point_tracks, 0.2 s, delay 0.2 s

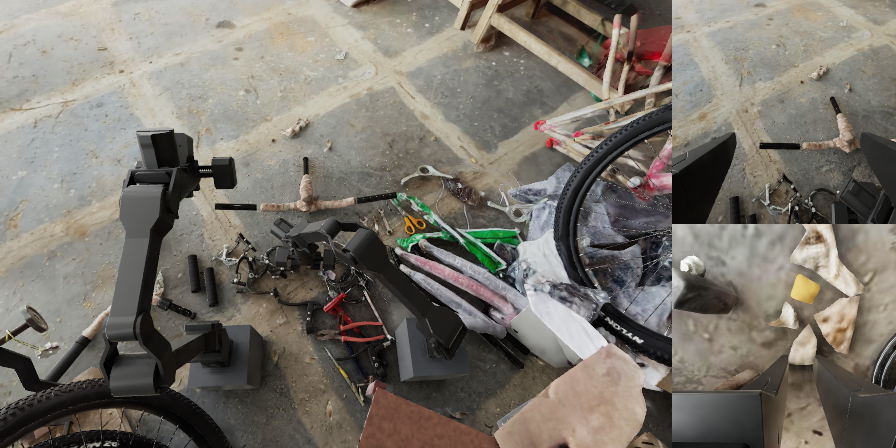R -94 141 1172, 0 46 89, 100 5 -3, 16. L -298 -126 776, -5 -39 92, 100 -4 3, 86. Camera 1119, 1 -46 -89
0: (304.6, 252.7, 1.065)
1: (301.9, 266.6, 1.172)
2: (312.8, 267.2, 1.171)
10: (178.9, 181.8, 0.666)
11: (223.3, 165.3, 0.778)
12: (173.9, 166.8, 0.774)

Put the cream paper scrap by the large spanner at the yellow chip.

0: (304.7, 252.5, 1.064)
1: (300.0, 266.3, 1.171)
2: (314.5, 267.2, 1.170)
